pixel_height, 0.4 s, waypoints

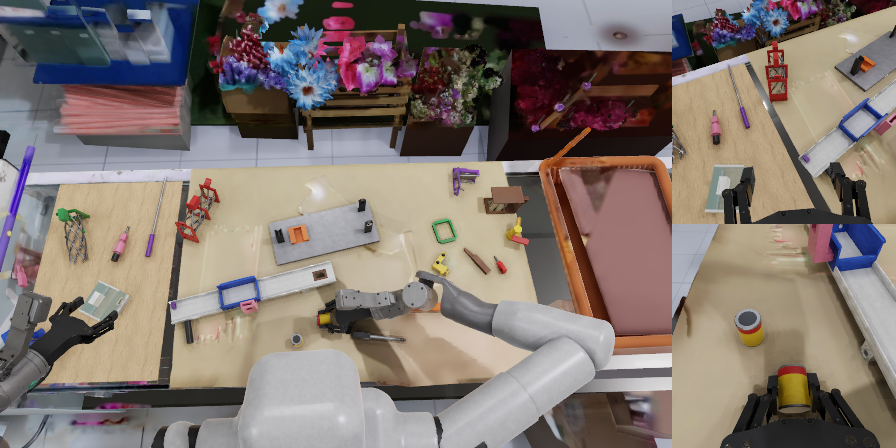R -37 1101 226, -86 50 -9, -11 -3 99, 27. L -477 868 199, 28 59 76, 94 -2 -34, 72. Camera 1125, -1 92 40, 100 1 0

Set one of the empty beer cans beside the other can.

R324320016500500500473
